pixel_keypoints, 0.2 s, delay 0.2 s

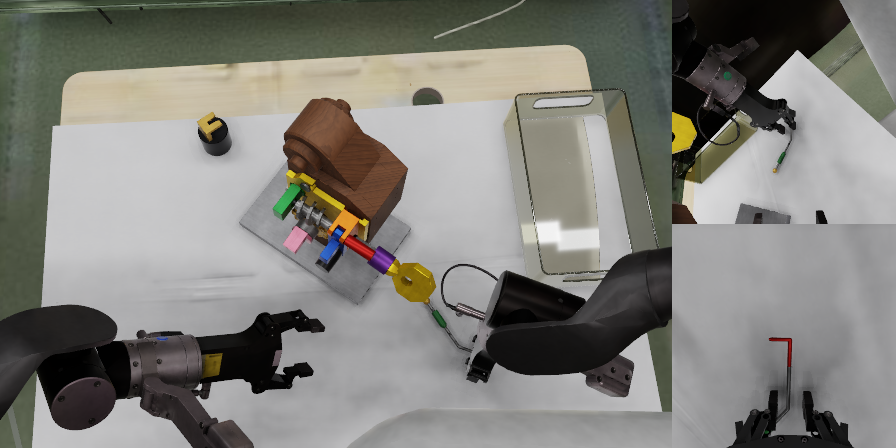R 183 163 934, -1 32 95, -36 88 -30, 23. L -37 143 833, 83 0 56, -23 91 35, 52. Camera 964, 0 -32 -95

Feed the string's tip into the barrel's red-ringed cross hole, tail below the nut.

R661667512645665511634716510 L371702500461727501475642499
